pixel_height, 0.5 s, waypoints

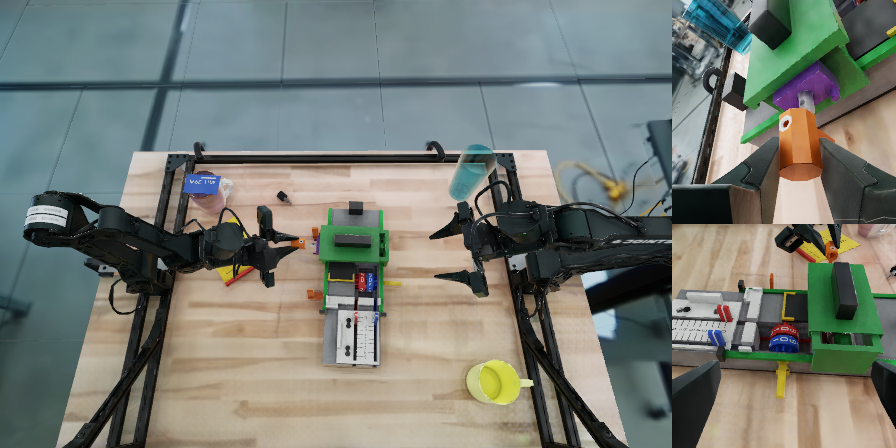R 206 743 268, -85 53 -2, -2 0 100, 81. L -106 847 340, 88 36 31, -3 70 -71, 20. Camera 937, -1 91 42, 100 1 0

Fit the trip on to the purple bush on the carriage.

R438256194500500500500 L296244078500500500480
